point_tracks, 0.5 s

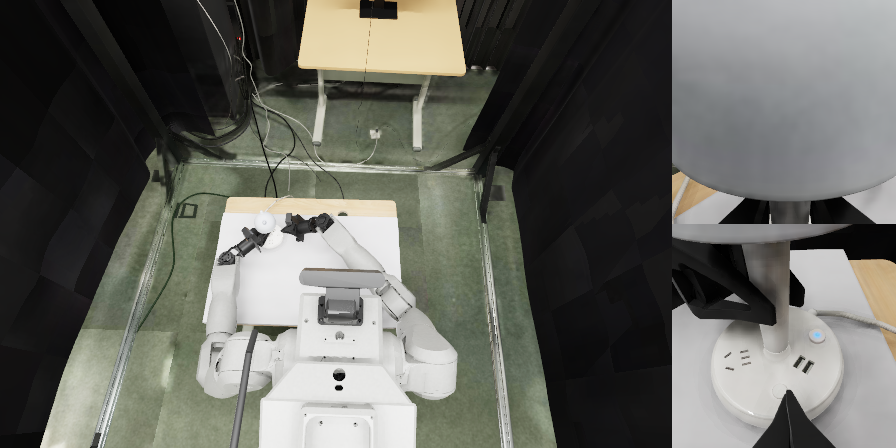R -228 31 1563, -89 16 42, 6 -88 46, 0. L -288 19 1531, 73 -62 31, 69 65 -32, 23. Camera 1485, 1 -46 -89
0: (307.1, 226.8, 1.512)
1: (283.1, 233.2, 1.558)
2: (283.7, 229.1, 1.567)
10: (245.6, 246.5, 1.495)
11: (271.4, 231.9, 1.525)
12: (265.1, 225.3, 1.538)

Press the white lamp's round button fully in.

0: (303.6, 228.0, 1.518)
1: (279.8, 234.4, 1.564)
2: (280.4, 230.3, 1.573)
10: (245.8, 247.1, 1.495)
11: (270.0, 230.8, 1.529)
12: (267.0, 227.7, 1.535)
